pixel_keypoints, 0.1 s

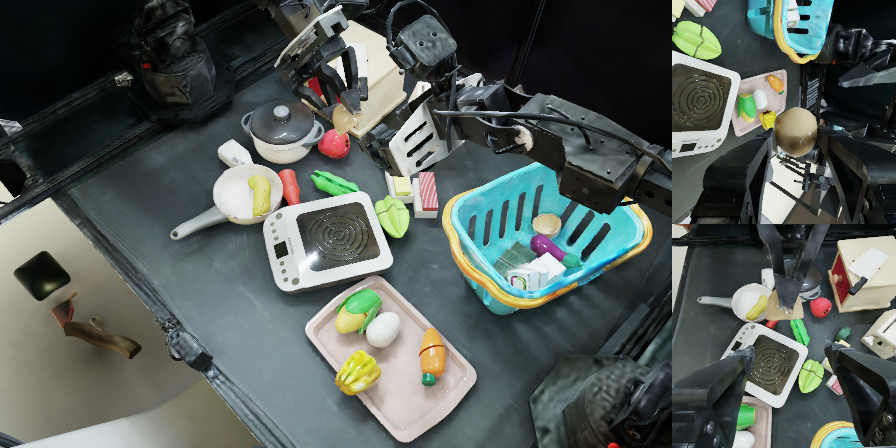R 60 -115 693, -56 -14 82, 71 -58 40, 60. L 13 -144 735, 57 81 15, 42 -14 -90, 38. Camera 772, -1 -58 -82

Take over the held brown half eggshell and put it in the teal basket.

R621344484523367482568318484 L461209488525314486508336479
